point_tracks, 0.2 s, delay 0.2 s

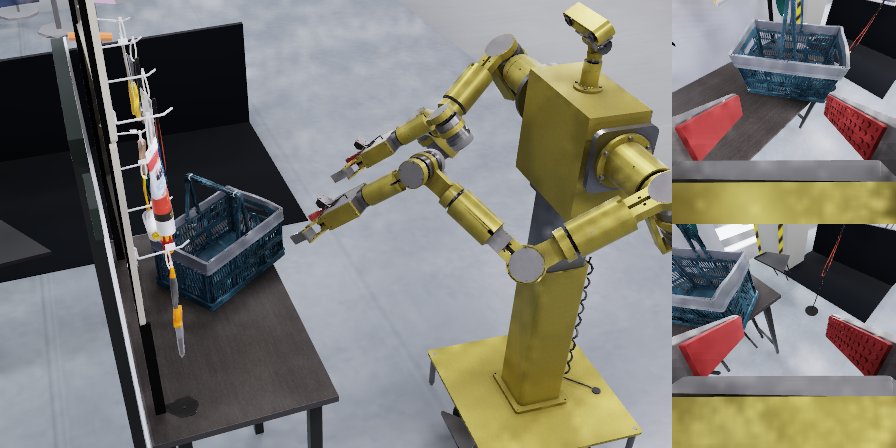R 12 -142 2108, -70 35 63, 42 -51 75, 83. L -81 14 1873, -70 35 62, 41 -52 75, 83. Base. Camera 1283, 0 -83 -56
0: (373.1, 152.6, 2.033)
1: (332.3, 179.9, 2.070)
2: (348.4, 162.3, 2.147)
10: (337.4, 211.9, 1.798)
11: (311.4, 218.7, 1.911)
12: (292.0, 241.4, 1.834)
base: (0.000, 0.000, 0.000)

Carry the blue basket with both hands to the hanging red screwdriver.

0: (373.1, 152.6, 2.033)
1: (332.3, 180.0, 2.070)
2: (348.4, 162.3, 2.147)
10: (337.4, 211.9, 1.798)
11: (311.3, 218.7, 1.911)
12: (292.0, 241.4, 1.834)
base: (0.019, 0.009, -0.013)
